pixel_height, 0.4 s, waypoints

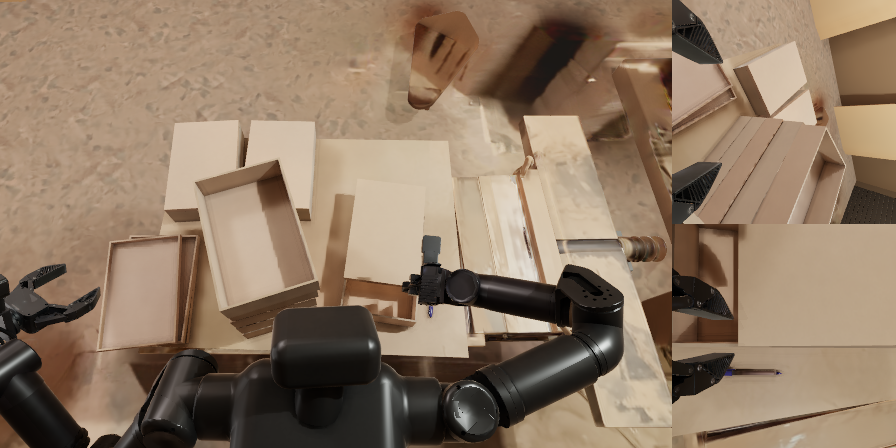R 227 1207 322, 2 98 20, 99 0 -13, 40. L -576 914 277, 43 57 70, 86 -2 -51, 103. Camera 1341, -1 91 41, 100 1 0

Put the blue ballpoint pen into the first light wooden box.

R426290136505500499499
